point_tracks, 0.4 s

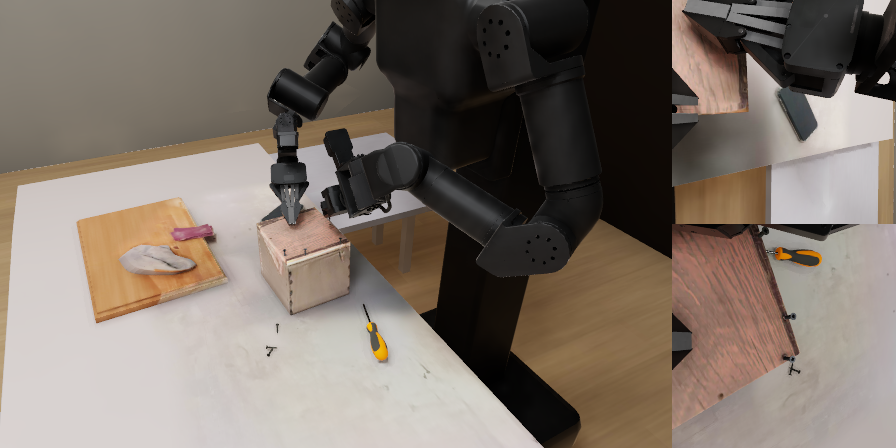R -99 -12 1123, 8 99 -15, -99 6 -10, 0. L -13 -31 1113, -32 21 92, 90 -23 37, 6. Camera 749, 0 -85 -53
0: (288.0, 166.2, 1.140)
1: (295.9, 218.2, 1.124)
2: (286.9, 218.7, 1.122)
10: (348.6, 195.5, 1.003)
11: (335.2, 208.7, 1.118)
12: (324.6, 211.3, 1.109)

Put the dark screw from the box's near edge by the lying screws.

0: (288.3, 166.5, 1.142)
1: (296.1, 218.5, 1.126)
2: (287.1, 219.0, 1.125)
10: (348.5, 189.2, 0.996)
11: (333.9, 203.2, 1.110)
12: (325.6, 205.2, 1.103)
